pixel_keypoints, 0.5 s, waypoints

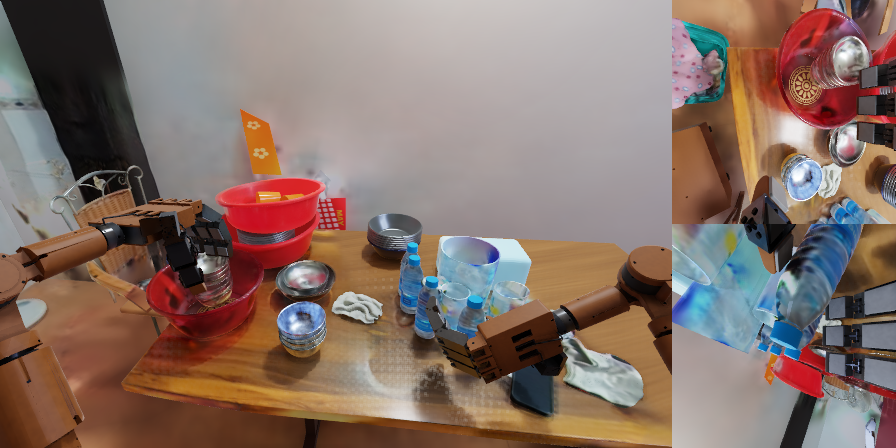R 323 223 744, 8 -32 94, 92 39 5, 71, tips -133 -45 137, -173 -126 132, -150 -155 130, -126 -181 117. L -286 106 651, 14 97 17, -47 -9 88, 115, tips -131 40 142, -207 171 112, -182 200 109, -154 226 98. Base. Camera 657, -2 -89 -45

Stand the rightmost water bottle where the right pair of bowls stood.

R657699500626637501647650499t498497497i516514495m537532495r538535497 L346492499358567496363589504t500500500i500500500m500500499r500500500 B500500499
